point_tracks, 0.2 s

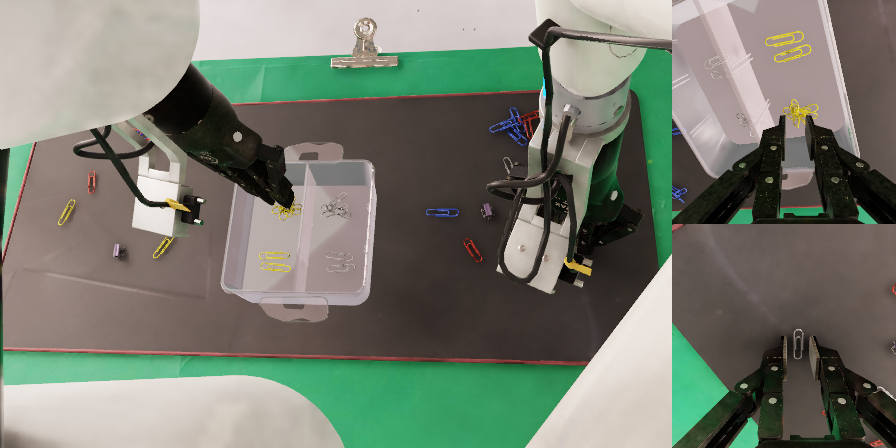R 225 18 903, 17 42 89, -86 -38 34, 19. L -59 -29 950, 40 41 82, -84 -18 51, 16. Camera 865, -17 -42 -89
0: (575.2, 186.0, 0.796)
1: (587.5, 250.8, 0.896)
2: (549.1, 235.1, 0.910)
10: (218.1, 137.4, 0.852)
11: (263.3, 192.1, 0.959)
12: (292.4, 198.0, 0.940)

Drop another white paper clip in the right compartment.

0: (575.6, 187.4, 0.798)
1: (578.2, 248.1, 0.901)
2: (558.8, 240.0, 0.908)
10: (215.3, 134.2, 0.846)
11: (259.9, 188.3, 0.955)
12: (291.6, 195.2, 0.934)
